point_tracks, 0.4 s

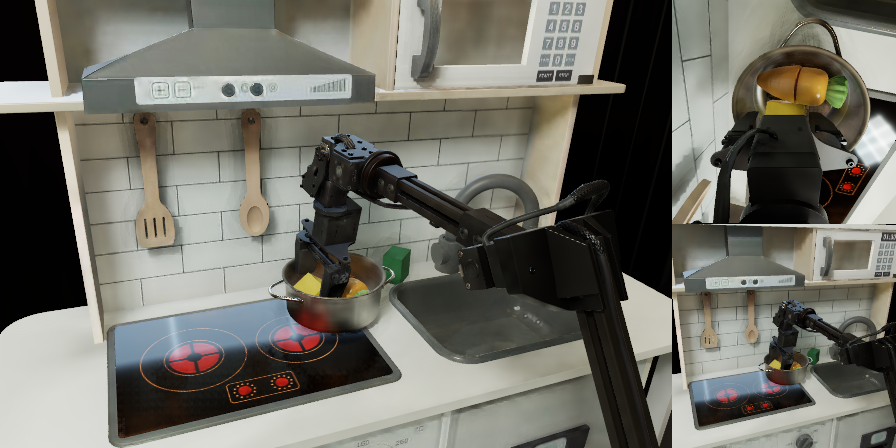R -21 63 649, -15 88 45, 51 46 -73, 51. Camera 416, 3 -92 -38
0: (333.1, 184.8, 0.595)
1: (304.0, 261.7, 0.675)
2: (333.0, 293.8, 0.623)

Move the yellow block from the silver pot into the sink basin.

0: (333.2, 194.4, 0.599)
1: (304.3, 269.5, 0.679)
2: (333.4, 302.1, 0.628)
